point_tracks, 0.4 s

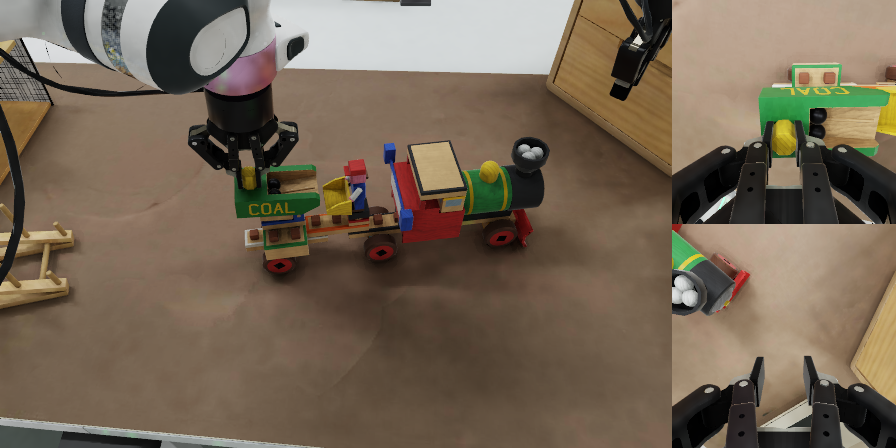R 387 -187 696, 4 61 79, 67 -60 43, 37. L -116 -62 702, -5 60 80, 99 -5 10, 21. Camera 703, -4 -61 -79
0: (668.7, -2.6, 0.601)
1: (617.6, 93.8, 0.684)
2: (636.1, 73.0, 0.708)
10: (240.7, 108.5, 0.606)
11: (264.7, 177.2, 0.704)
12: (233.8, 178.5, 0.700)

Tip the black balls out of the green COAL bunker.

0: (668.8, -2.5, 0.601)
1: (617.7, 94.0, 0.684)
2: (636.3, 73.0, 0.708)
10: (268.8, 99.0, 0.608)
11: (268.9, 171.3, 0.701)
12: (253.4, 170.5, 0.697)
